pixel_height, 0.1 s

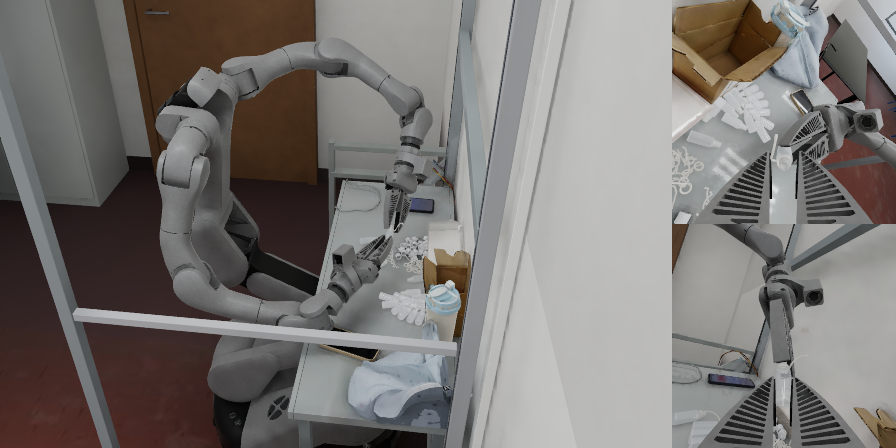R 143 1076 1490, 58 -12 81, 76 -28 -59, 17. L 163 1050 1526, -24 66 -71, -74 -60 -31, 29. Camera 1231, 0 56 83, 100 0 0

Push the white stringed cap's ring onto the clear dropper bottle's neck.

R386240155500500500487 L393223188500500500501
